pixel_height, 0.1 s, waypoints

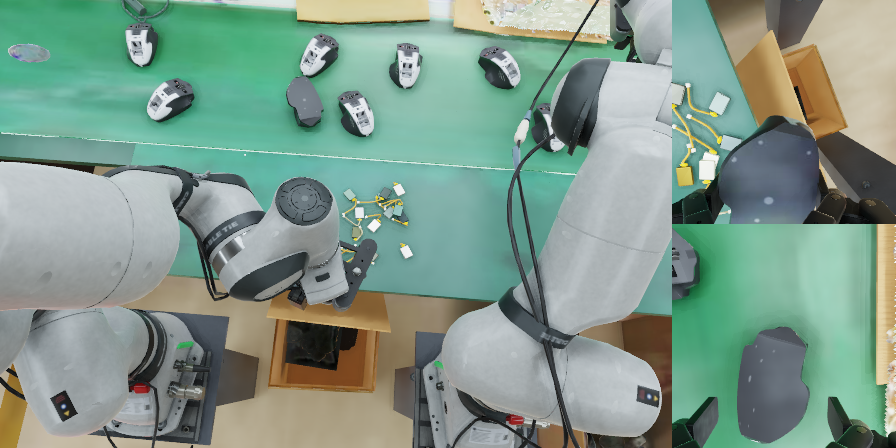R 626 898 661, 0 100 -1, 18 1 98, 89. L -39 890 179, 0 100 -8, -43 -8 -90, 73. Camera 975, 0 95 31, 100 0 0

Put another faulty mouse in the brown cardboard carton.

R616065078500500500500 L315280085499500500472
